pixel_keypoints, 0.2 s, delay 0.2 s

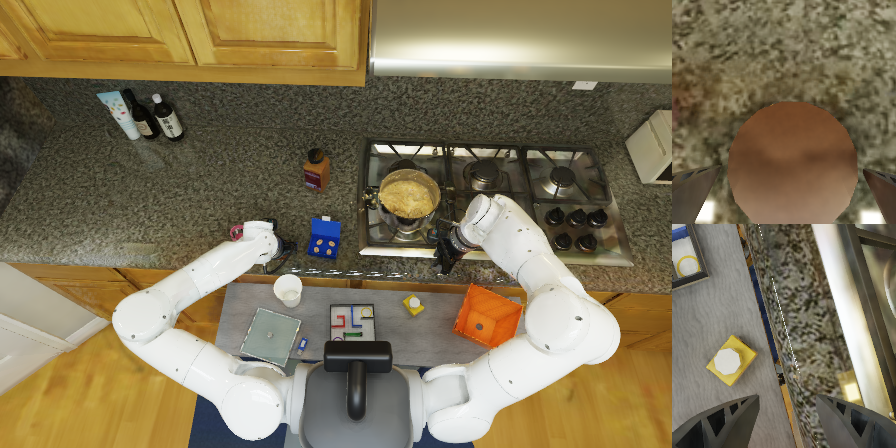R 289 107 1142, -23 43 87, 31 -82 48, 30. L -188 85 1292, 3 12 99, 100 3 -4, 83. Camera 1172, -1 -51 -86

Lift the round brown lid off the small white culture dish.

R618531500 L437535500453539501434538500
